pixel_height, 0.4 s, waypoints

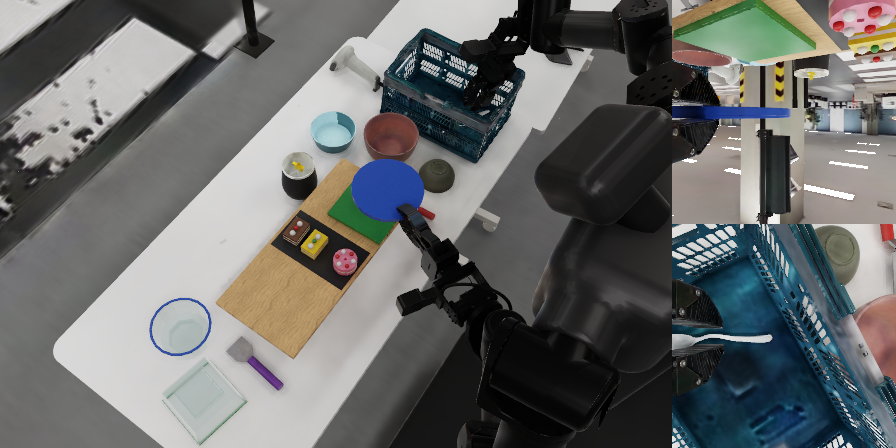R 350 1245 1090, -28 95 -14, -43 0 90, 15. L 142 1134 696, -50 0 86, 0 -100 0, 11. Camera 1332, 0 86 51, 100 0 0

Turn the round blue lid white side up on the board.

R472105087500500500501 L404212198500500500489
